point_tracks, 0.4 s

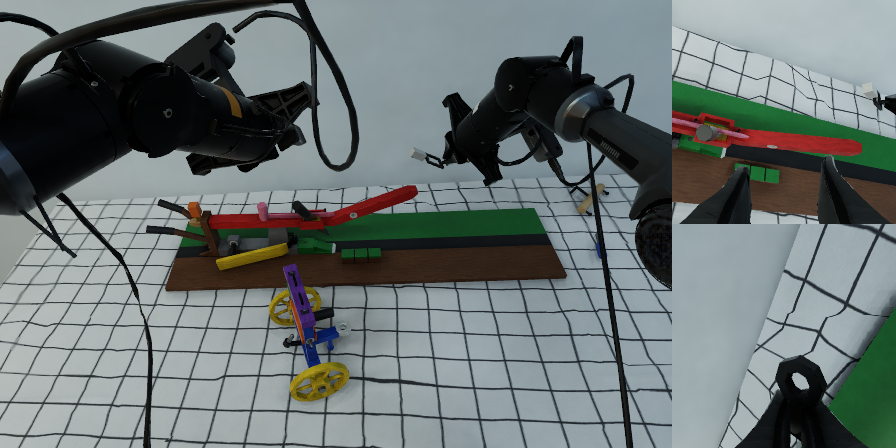R 189 -108 694, -16 24 96, 40 90 -16, 5. L -59 -94 477, 34 -5 94, 84 -42 -33, 27. Camera 550, -5 -72 -70
0: (489.3, 122.9, 0.579)
1: (448.6, 150.9, 0.696)
2: (455.5, 164.3, 0.692)
10: (219.0, 122.1, 0.365)
11: (300.1, 129.9, 0.470)
12: (266.4, 150.4, 0.485)

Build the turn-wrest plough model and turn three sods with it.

0: (457.0, 131.7, 0.518)
1: (395.5, 156.7, 0.622)
2: (400.2, 170.7, 0.620)
10: (276.7, 124.5, 0.387)
11: (344.2, 136.2, 0.491)
12: (311.0, 159.0, 0.506)
